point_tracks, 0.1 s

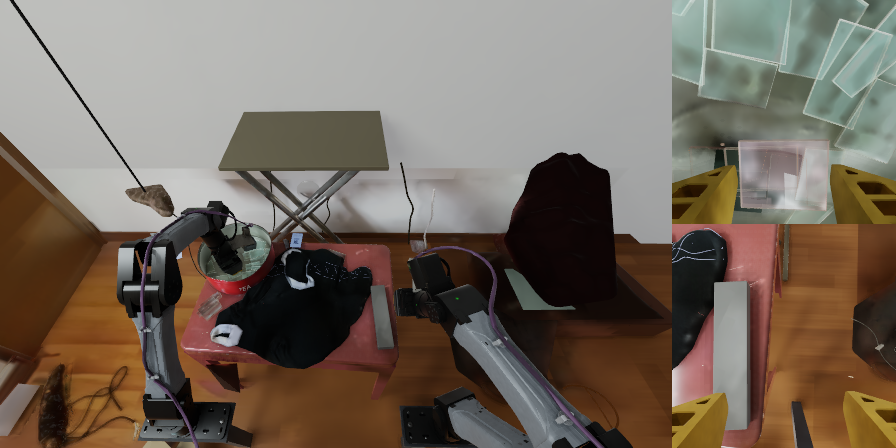R 202 196 729, 1 21 98, 100 -4 0, 61. L -341 135 957, 12 63 77, 57 59 -57, 48. Camera 830, -2 -66 -75
0: (430.1, 303.9, 0.612)
1: (399.4, 301.5, 0.729)
2: (431.1, 300.2, 0.730)
10: (218.1, 243.7, 0.865)
11: (237.8, 271.2, 0.938)
12: (230.3, 257.6, 0.977)

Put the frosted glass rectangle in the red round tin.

0: (430.1, 303.9, 0.612)
1: (399.1, 301.4, 0.729)
2: (431.3, 300.1, 0.729)
10: (216.4, 243.4, 0.860)
11: (235.3, 270.5, 0.936)
12: (228.2, 257.8, 0.971)
